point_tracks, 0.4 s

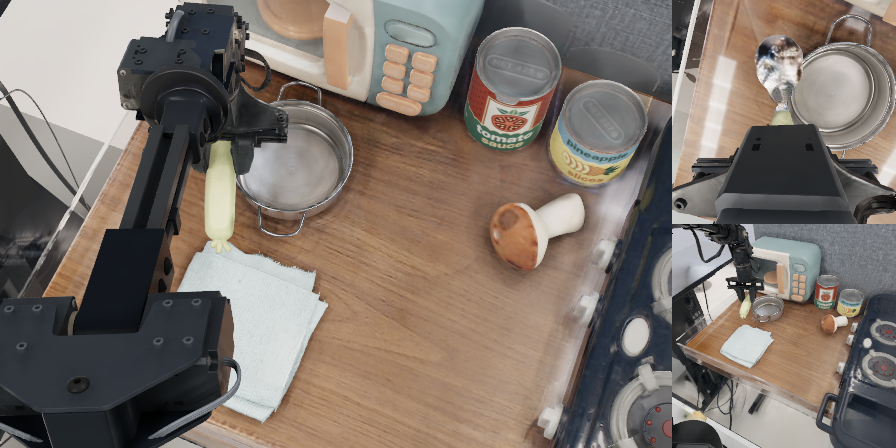R -85 -52 788, -2 42 91, 100 4 0, 19. Camera 770, 0 -40 -91
0: (206.6, 65.7, 0.679)
1: (195.8, 153.2, 0.788)
2: (248.2, 155.1, 0.788)

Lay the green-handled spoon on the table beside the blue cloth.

0: (270.3, 138.5, 0.655)
1: (264.5, 216.6, 0.765)
2: (291.8, 219.3, 0.765)
